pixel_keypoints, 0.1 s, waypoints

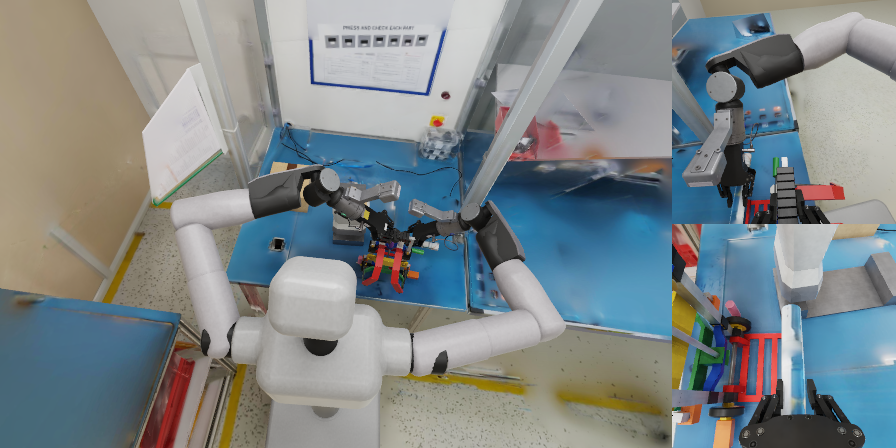R 231 45 1245, -66 26 71, 25 -82 52, 26. L 161 30 1028, 75 46 47, -22 85 -48, 22. Camera 1173, 1 -52 -85

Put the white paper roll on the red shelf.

R595516495564533497564525487 L527485499558521504558512494
